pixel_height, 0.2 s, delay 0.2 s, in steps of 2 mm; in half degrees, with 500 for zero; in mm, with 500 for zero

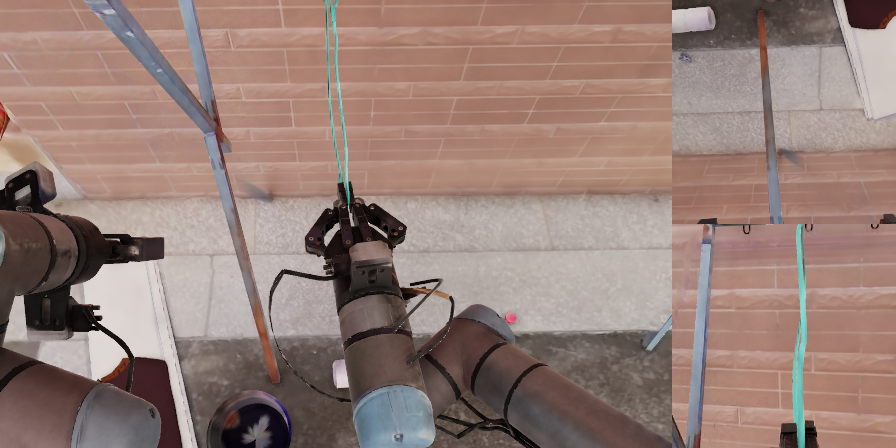R 14 565 359, -15 14 98, 99 3 15, 5. L -286 593 296, 2 88 48, -100 1 2, 88. Camera 1631, 0 87 49, 100 0 0

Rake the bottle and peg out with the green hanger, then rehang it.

R350217543472500497495
